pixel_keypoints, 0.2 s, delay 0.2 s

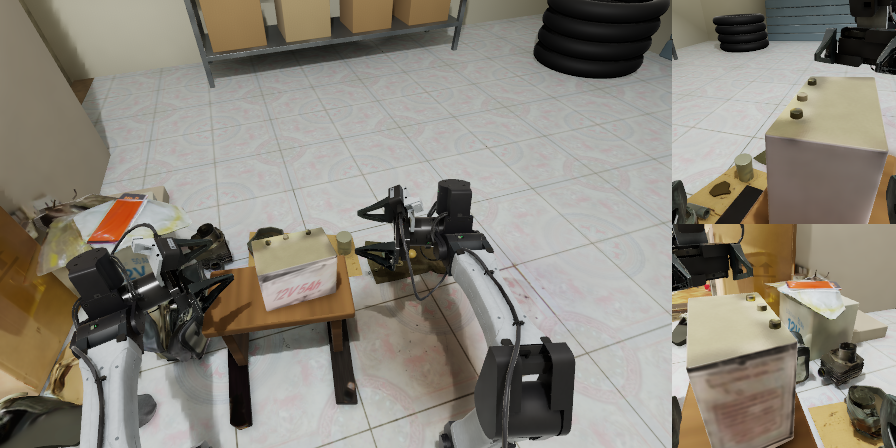R 55 15 692, -99 0 12, 8 -73 67, 98. L -226 69 643, 81 -40 43, 58 59 -56, 98. Camera 877, -4 -70 -72

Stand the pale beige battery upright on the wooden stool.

done
